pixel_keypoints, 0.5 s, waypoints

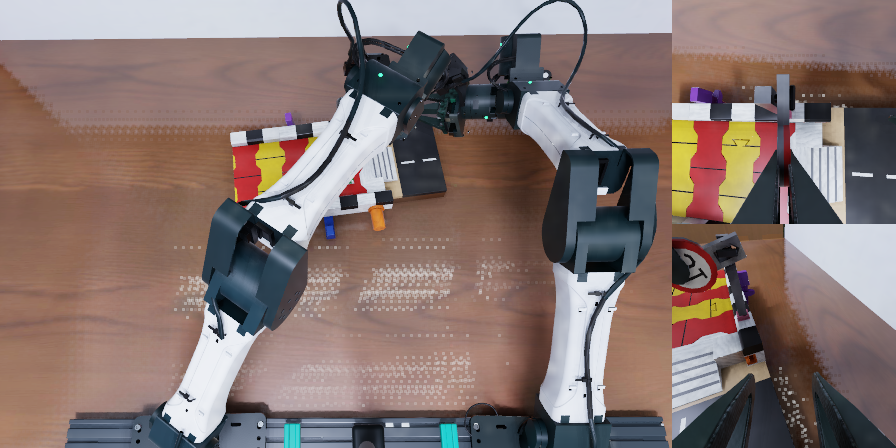R 139 -214 836, -90 -9 42, 24 -91 34, 40. L 38 -168 770, -19 -17 97, 98 -10 18, 7. Camera 794, -2 -35 -93

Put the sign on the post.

R647318500574340501581302499 L542347518528354515515356516
